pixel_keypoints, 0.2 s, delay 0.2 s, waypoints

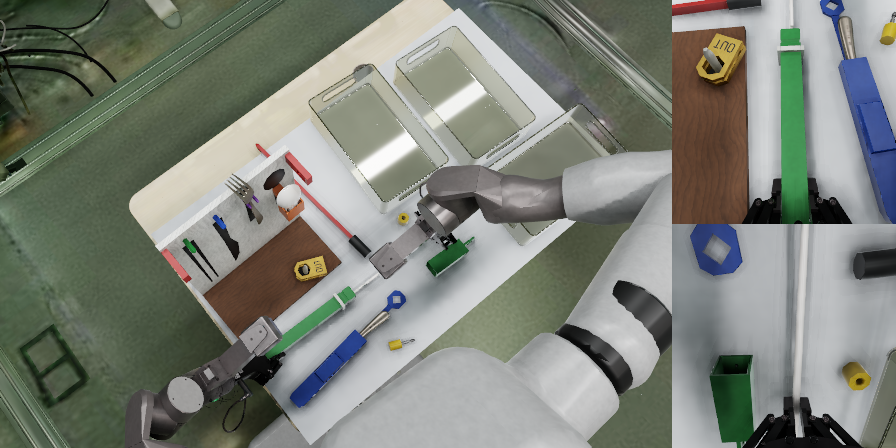R 183 17 1236, 5 20 98, -60 -78 19, 6. L -112 228 1174, 52 -13 84, 60 76 -25, 23. Camera 1206, 0 -31 -95

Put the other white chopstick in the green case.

R591503497589528498582515497 L396721500442694502436681497
